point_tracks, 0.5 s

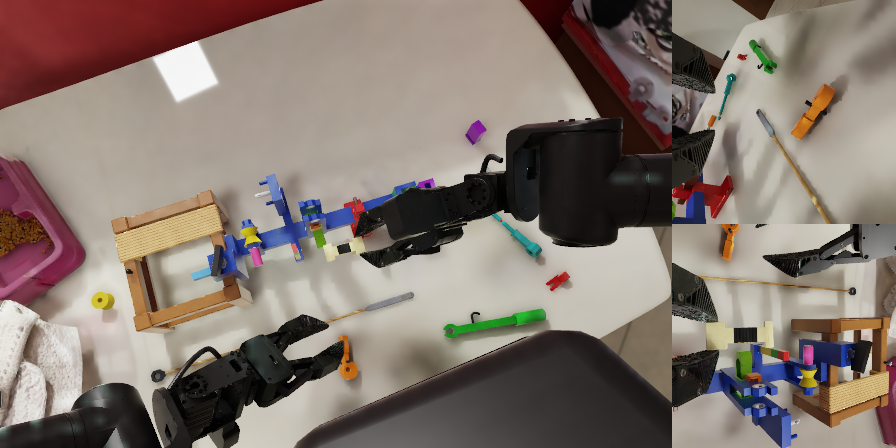R 44 31 774, -60 28 75, -28 -95 14, 25. L -4 176 792, 70 -22 68, -65 -57 49, 36. Camera 942, 0 -24 -97
0: (420.2, 221.9, 0.685)
1: (368.2, 257.8, 0.771)
2: (360.0, 230.0, 0.777)
10: (274.1, 364.7, 0.710)
11: (322.2, 322.3, 0.805)
12: (345.0, 346.3, 0.778)

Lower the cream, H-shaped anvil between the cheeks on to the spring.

0: (385.2, 192.8, 0.648)
1: (345.2, 219.2, 0.753)
2: (341.4, 206.6, 0.754)
10: (280.5, 363.5, 0.705)
11: (319.7, 326.6, 0.813)
12: (346.3, 345.1, 0.784)
